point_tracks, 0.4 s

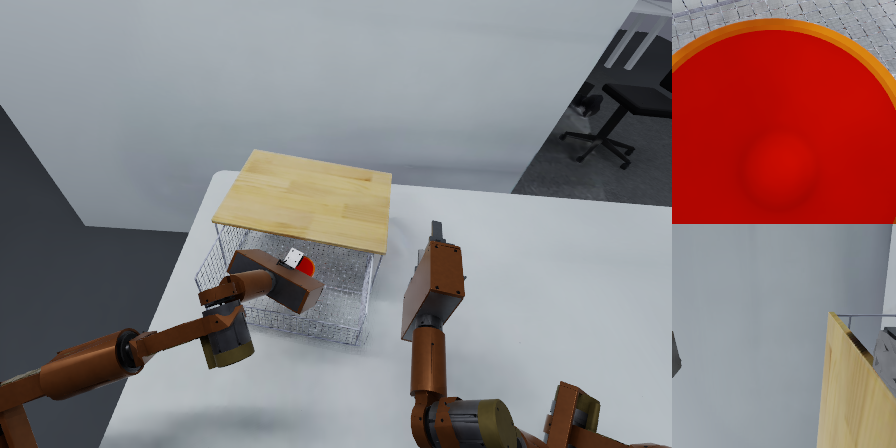R 163 33 558, 20 -71 68, -9 68 73, 69. L -78 105 690, 27 5 96, 87 41 -27, 80. Base. Head -12 48. Camera 681, 10 -68 -73
0: (428.9, 302.8, 0.476)
1: (437.6, 225.6, 0.525)
2: (421.9, 257.9, 0.590)
10: (274.3, 279.2, 0.575)
11: (319.6, 283.4, 0.677)
12: (280.6, 262.3, 0.703)
base: (0.000, 0.000, 0.000)
head: (-0.208, 0.835)

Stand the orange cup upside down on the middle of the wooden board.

0: (428.9, 302.8, 0.476)
1: (437.6, 225.8, 0.526)
2: (422.1, 257.7, 0.590)
10: (275.3, 279.9, 0.574)
11: (315.7, 281.4, 0.679)
12: (286.0, 265.2, 0.699)
